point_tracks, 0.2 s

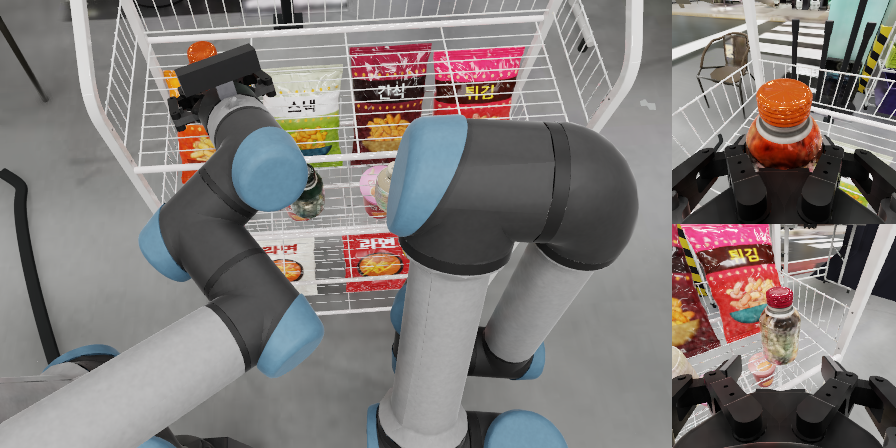R 231 -19 979, 41 -51 75, 88 42 -20, 85. L -175 -197 773, -39 -51 76, 90 -39 19, 60. Camera 1238, 0 -42 -91
0: (448.9, 250.3, 0.889)
1: (439.3, 201.0, 0.990)
2: (494.6, 225.9, 0.969)
10: (231.4, 113.7, 0.681)
11: (237.2, 72.8, 0.780)
12: (182.8, 92.6, 0.765)

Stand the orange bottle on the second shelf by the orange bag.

0: (448.9, 250.3, 0.889)
1: (439.3, 200.9, 0.990)
2: (494.6, 225.8, 0.969)
10: (231.4, 112.2, 0.677)
11: (224.0, 75.6, 0.772)
12: (196.4, 85.8, 0.765)
